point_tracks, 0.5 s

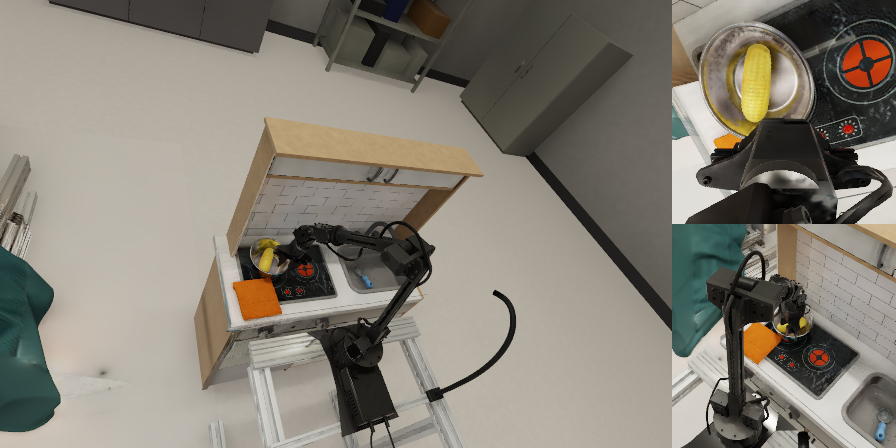R -134 104 974, -54 54 64, 84 38 39, 29. Camera 916, 41 -61 -68
0: (307.8, 240.0, 0.897)
1: (277.2, 260.1, 0.965)
2: (293.6, 266.3, 0.984)

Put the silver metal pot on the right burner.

0: (314.6, 237.5, 0.918)
1: (283.6, 256.1, 0.985)
2: (299.3, 263.9, 1.002)
